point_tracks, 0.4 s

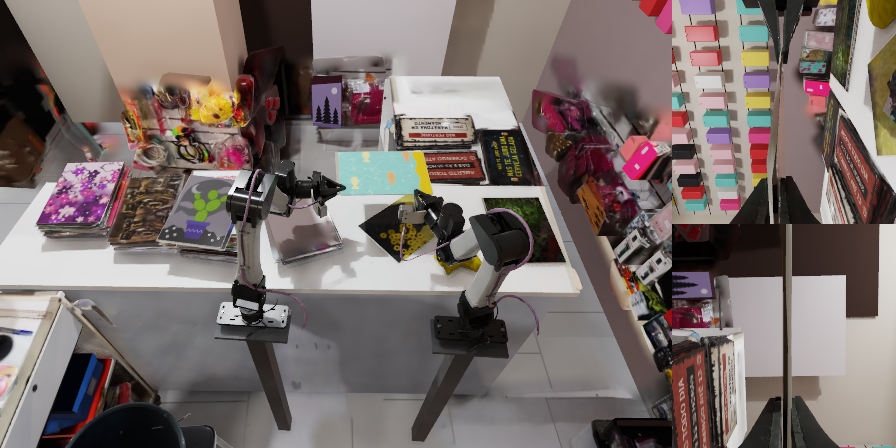R 252 -93 1352, -36 -71 60, 1 -65 -76, 3. L 17 -109 1361, 100 -2 2, 0 66 75, 3. Camera 1178, 0 -64 -77
0: (437.0, 221.3, 1.280)
1: (416.9, 196.4, 1.361)
2: (418.1, 191.1, 1.343)
10: (302.9, 189.4, 1.358)
11: (341.5, 191.5, 1.369)
12: (341.6, 186.1, 1.352)

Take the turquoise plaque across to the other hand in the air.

0: (433.6, 218.9, 1.286)
1: (413.4, 197.2, 1.377)
2: (415.2, 186.8, 1.342)
10: (303.4, 189.2, 1.356)
11: (342.0, 191.4, 1.365)
12: (342.1, 186.8, 1.350)
